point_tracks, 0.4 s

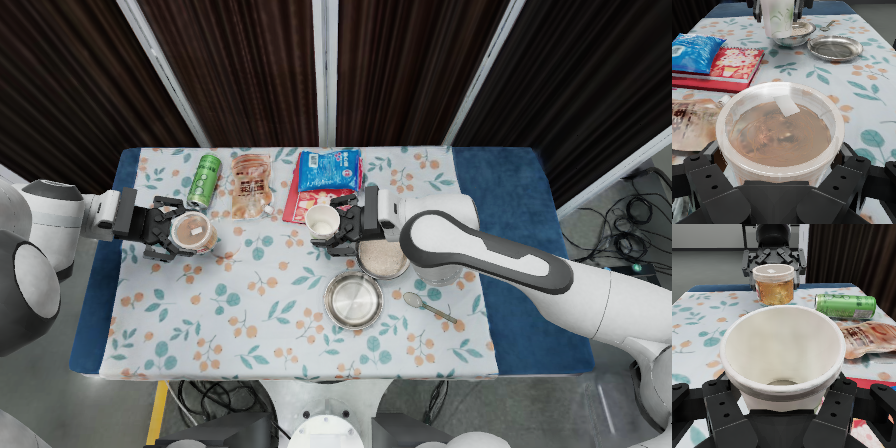R -41 8 828, -94 9 34, 5 -93 38, 59. L -319 22 844, 86 19 48, 0 93 -36, 78. Camera 882, 2 -39 -92
0: (369.9, 222.9, 0.788)
1: (316.4, 244.6, 0.813)
2: (318.7, 211.5, 0.843)
10: (136.0, 223.9, 0.787)
11: (191.9, 254.8, 0.826)
12: (198.1, 213.9, 0.862)

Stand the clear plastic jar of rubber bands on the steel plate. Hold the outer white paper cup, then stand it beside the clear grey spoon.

0: (371.7, 225.7, 0.783)
1: (319.3, 249.8, 0.811)
2: (320.7, 216.6, 0.842)
10: (133.2, 224.8, 0.774)
11: (189.8, 254.8, 0.813)
12: (196.4, 218.7, 0.846)
